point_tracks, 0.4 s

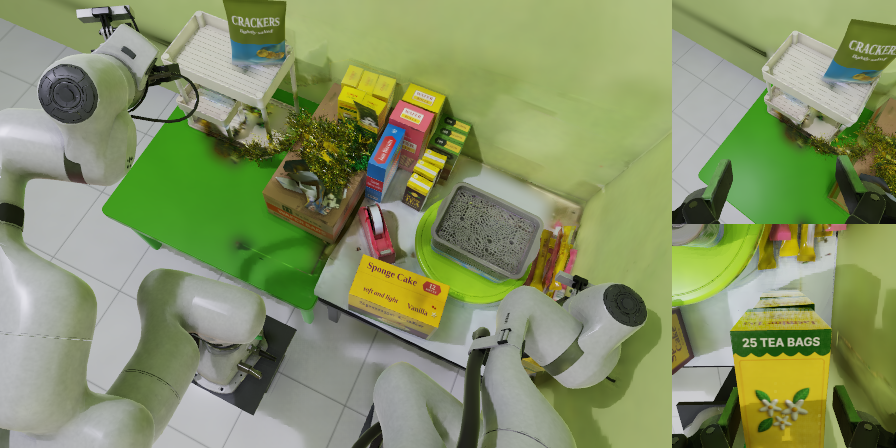R 445 253 1010, 1 38 92, 91 38 -17, 80. L -365 -285 874, -11 -37 92, 99 -16 6, 91. Camera 1239, 0 -39 -92
0: (561.4, 329.4, 0.900)
1: (515.3, 329.1, 1.019)
2: (559.7, 348.1, 1.002)
10: (125.3, 80.1, 0.763)
11: (174.0, 71.0, 0.877)
12: (115.5, 79.0, 0.870)

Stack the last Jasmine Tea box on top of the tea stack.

0: (562.8, 328.9, 0.891)
1: (515.8, 329.0, 1.009)
2: (560.3, 348.3, 0.993)
10: (125.3, 80.2, 0.763)
11: (173.9, 71.1, 0.877)
12: (115.4, 79.0, 0.870)
